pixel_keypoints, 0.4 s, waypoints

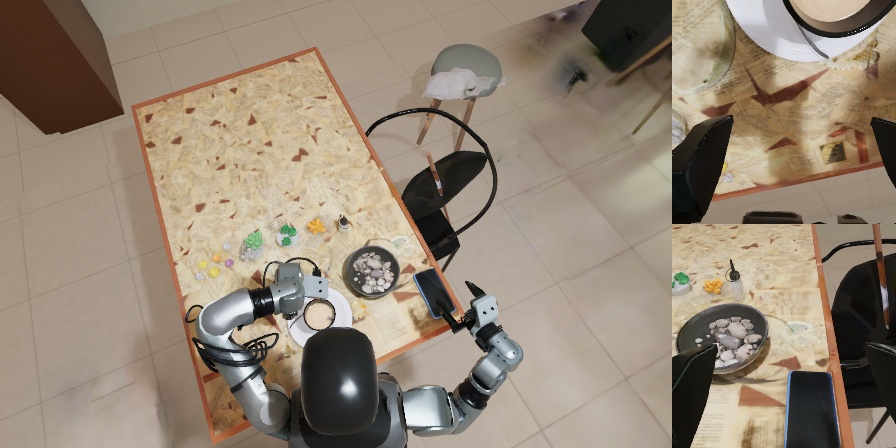R 281 164 898, -45 -64 62, 89 -37 25, 82. L -118 187 930, -11 47 88, 5 88 -47, 81. Camera 1082, 0 -43 -90

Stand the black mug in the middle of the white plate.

R652665500599617499635588501 L451590498451648495450583500
